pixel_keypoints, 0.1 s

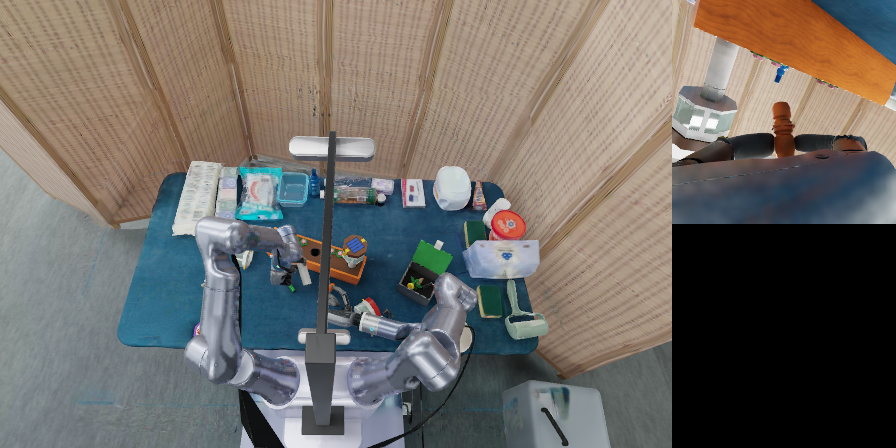R -20 201 1282, -15 -81 57, -92 33 23, 14, tips -10 102 112, -23 124 133, -28 82 85, -45 82 78, -63 85 73. L -109 130 1284, 68 -9 73, -67 34 67, 25, tips -5 93 119, 14 120 146, 16 84 79, 34 89 74, 51 88 66. Camera 1331, 3 -52 -85

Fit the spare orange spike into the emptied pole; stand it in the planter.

R500651510495595500489599499t500500500 L436571500464562494468560507t500500500i500499500
